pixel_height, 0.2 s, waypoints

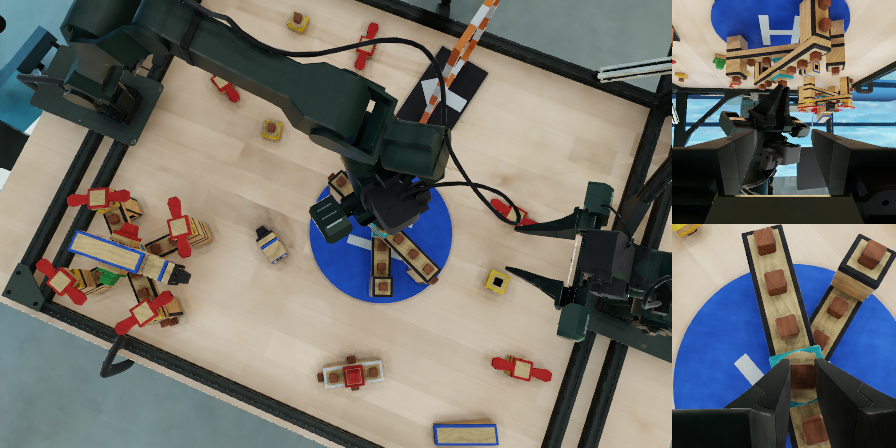R 65 647 105, 26 86 -43, -86 0 -51, 13. L 230 567 52, -84 48 25, -28 0 -96, 49. Camera 766, -1 99 15, 100 1 0

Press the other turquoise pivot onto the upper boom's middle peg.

R386221119500517500488 L520250199500500500501
